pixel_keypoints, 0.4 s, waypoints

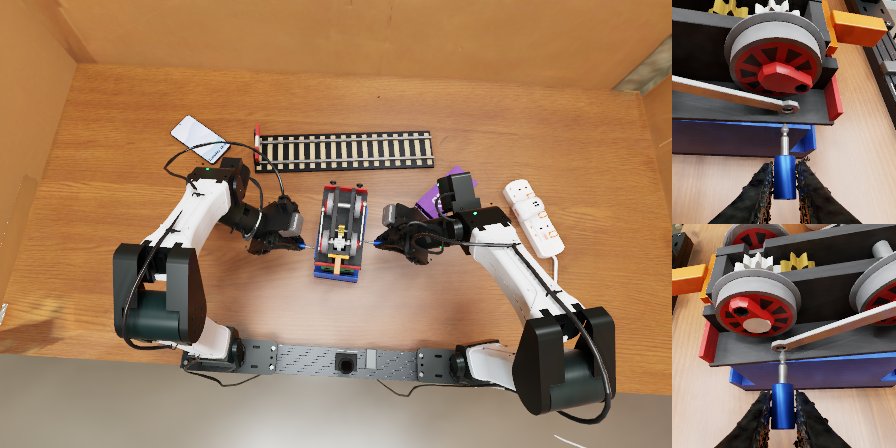R 98 38 796, -80 17 57, 13 -88 45, 11. L -83 41 805, 75 41 52, -14 87 -48, 11. Camera 901, 1 -31 -95

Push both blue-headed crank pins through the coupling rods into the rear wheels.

R599515507546536510547523504 L413495497461535499463523493
